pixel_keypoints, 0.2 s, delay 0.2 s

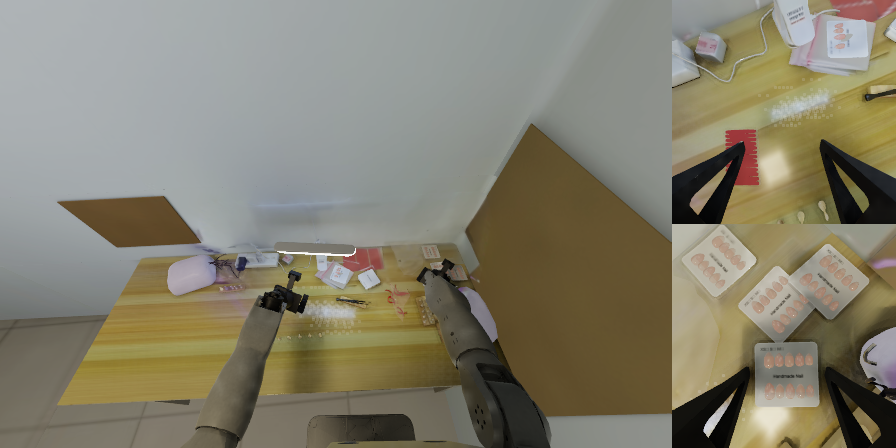R 430 258 1024, 34 26 90, 75 51 -43, 89. L -162 290 937, 19 19 96, 93 27 -24, 88. Base. Camera 978, -4 -64 -77

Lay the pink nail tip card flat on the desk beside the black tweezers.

R599588501590580495606597507 L447614500473617499447601502 B500500500
